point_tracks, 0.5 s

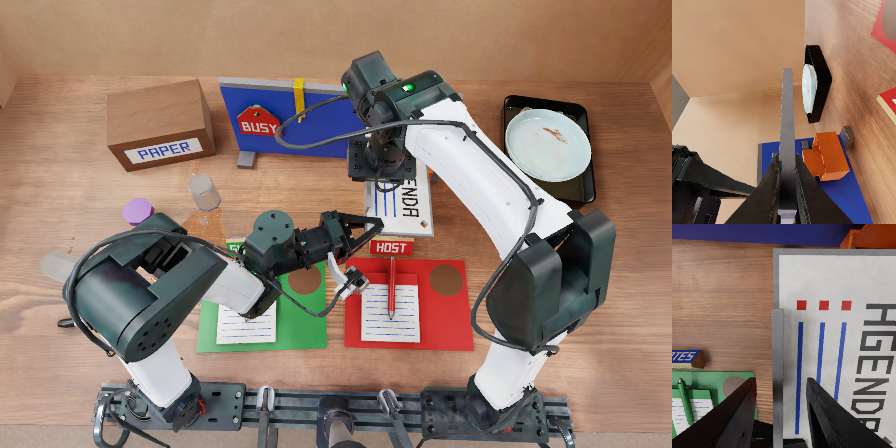R 59 -83 721, -9 22 97, 100 5 8, 35. L 65 4 725, 93 -30 22, -9 39 92, 9. Camera 799, 1 -45 -89
0: (385.5, 145.9, 0.604)
1: (354.9, 173.3, 0.719)
2: (387.4, 175.3, 0.723)
10: (307.3, 248.9, 0.699)
11: (372.8, 229.9, 0.738)
12: (375.8, 223.3, 0.712)

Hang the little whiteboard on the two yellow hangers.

0: (383.4, 150.8, 0.618)
1: (352.5, 177.9, 0.732)
2: (384.3, 180.1, 0.737)
10: (307.3, 248.9, 0.699)
11: (373.3, 228.9, 0.734)
12: (375.3, 224.4, 0.716)
